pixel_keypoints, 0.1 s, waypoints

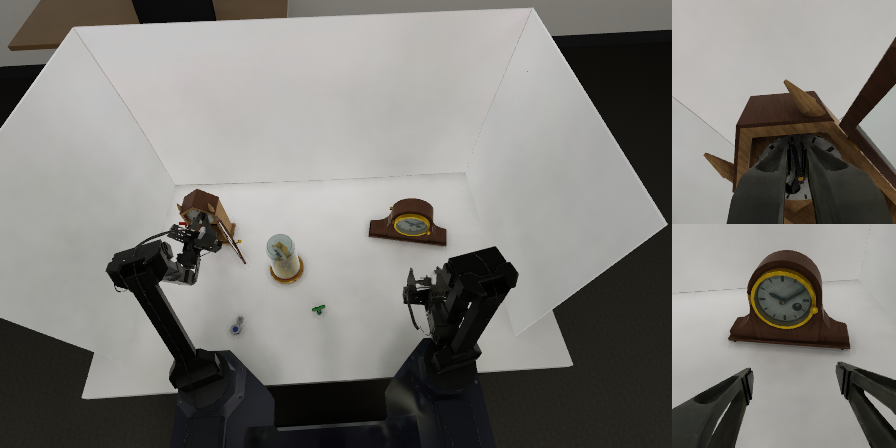R 250 134 1021, -2 -63 78, 100 -4 0, 66. L -411 -25 1112, 3 -84 54, 76 37 54, 6. Camera 1092, -2 -53 -85

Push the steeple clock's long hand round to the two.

R598621499572571500605569500 L362542506374493505369490507
